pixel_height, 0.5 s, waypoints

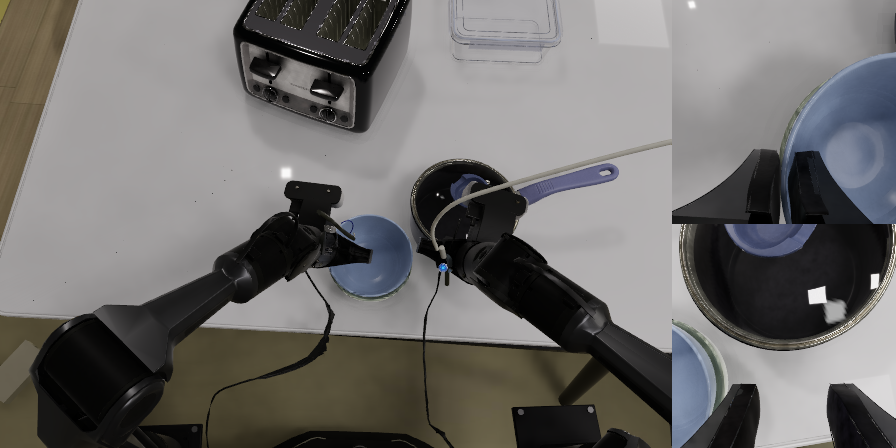R 176 759 282, 1 91 41, 96 11 -26, 34. L -18 824 327, 23 91 35, 96 -15 -25, 3. Camera 903, -1 91 40, 100 1 0

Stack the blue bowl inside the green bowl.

R466258145500500500501 L330247077500500500531
